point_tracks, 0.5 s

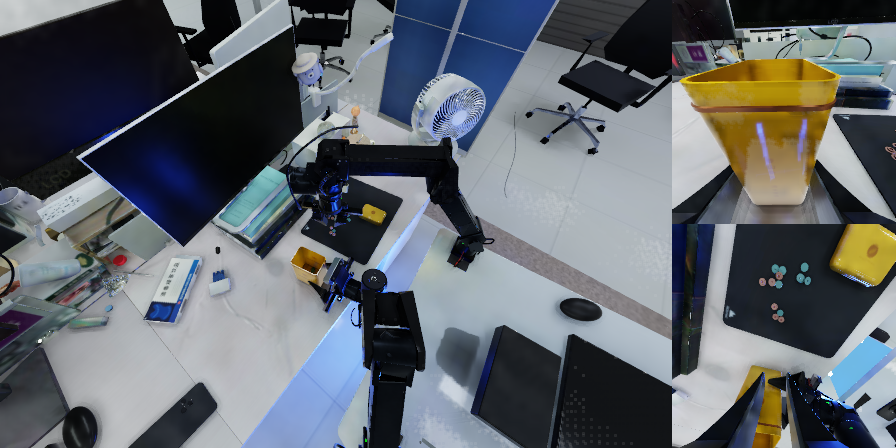R -15 0 718, 0 53 85, 99 14 -8, 23. L -58 147 727, -89 -30 36, 45 -76 47, 58. Camera 735, 0 -52 -85
0: (330.0, 198.3, 0.616)
1: (323.5, 222.9, 0.720)
2: (338.0, 224.9, 0.716)
10: (353.6, 290.1, 0.684)
11: (322.7, 263.0, 0.745)
12: (309.9, 285.7, 0.709)

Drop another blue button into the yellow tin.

0: (337.5, 192.7, 0.667)
1: (331.4, 216.3, 0.772)
2: (345.1, 218.5, 0.766)
10: (353.3, 291.1, 0.687)
11: (319.9, 269.4, 0.742)
12: (313.5, 280.0, 0.724)
